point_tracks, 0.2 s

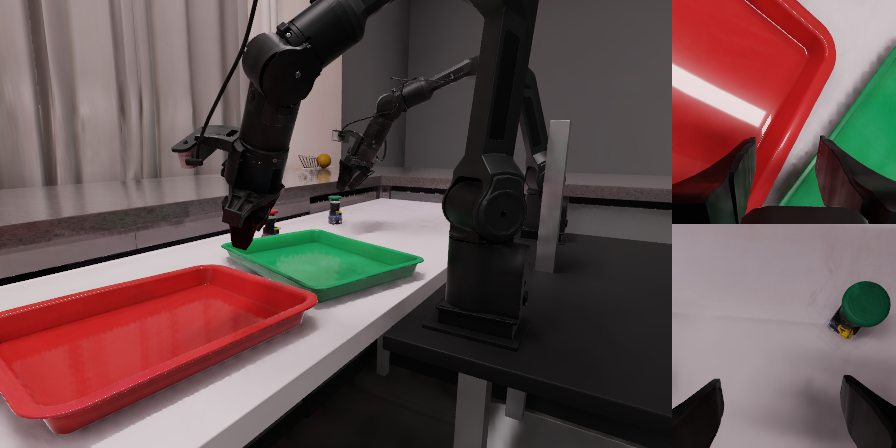R 29 -99 1055, -45 84 31, 44 -10 89, 72. L -119 8 545, -28 79 55, 17 -52 84, 40. Camera 224, 1 -98 -19
0: (369.8, 143.4, 1.017)
1: (339.8, 185.8, 1.014)
2: (354.5, 185.2, 1.096)
10: (262.7, 149.6, 0.479)
11: (253.5, 218.7, 0.570)
12: (237.5, 242.9, 0.519)

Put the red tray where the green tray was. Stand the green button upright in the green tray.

0: (365.8, 143.3, 1.050)
1: (336.6, 184.2, 1.047)
2: (349.8, 182.9, 1.131)
10: (264.5, 151.2, 0.466)
11: (249.3, 222.8, 0.553)
12: (237.0, 248.5, 0.501)
